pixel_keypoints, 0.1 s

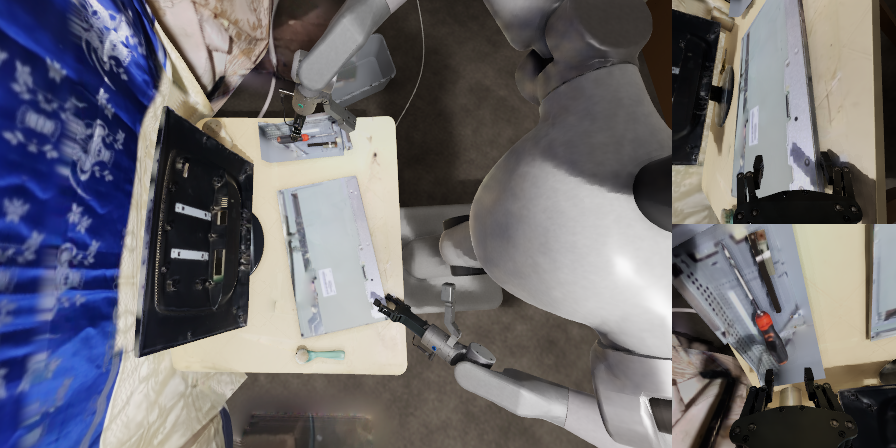R -118 -274 783, -29 13 95, -12 98 -17, 36. L 141 222 768, -71 -44 56, 62 1 79, 66. Camera 839, 0 -20 -98

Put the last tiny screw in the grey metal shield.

R467328500461346501459376499 L589659494560612501544623493
